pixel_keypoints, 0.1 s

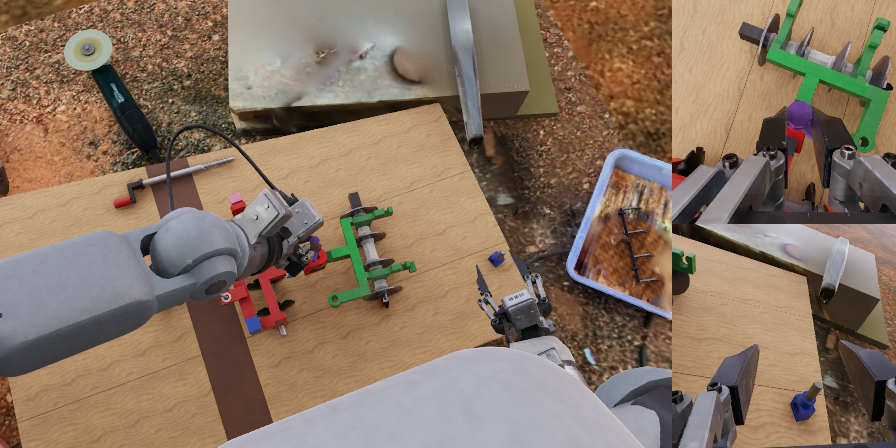R 256 62 1004, -21 -73 65, 88 -43 -20, 55. L -34 29 961, 41 -2 91, 61 75 -27, 15. Camera 1213, 0 -32 -95

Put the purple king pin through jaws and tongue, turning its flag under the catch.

R699651506647573506694554518 L440534500483535502475520498
